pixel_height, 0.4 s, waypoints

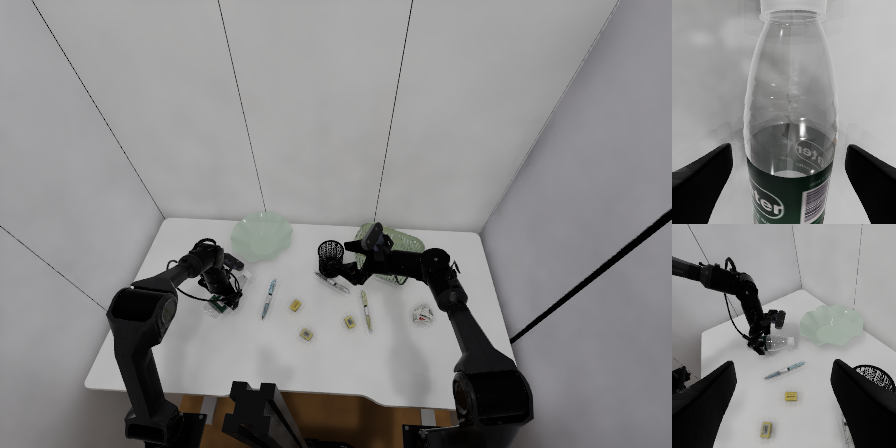R 28 657 430, -87 34 34, 43 22 88, 77. L -327 932 455, -4 100 -6, 82 0 -57, 88. Camera 965, 1 78 63, 100 -2 0

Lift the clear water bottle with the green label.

R343257307500500500501 L224299030500500500495
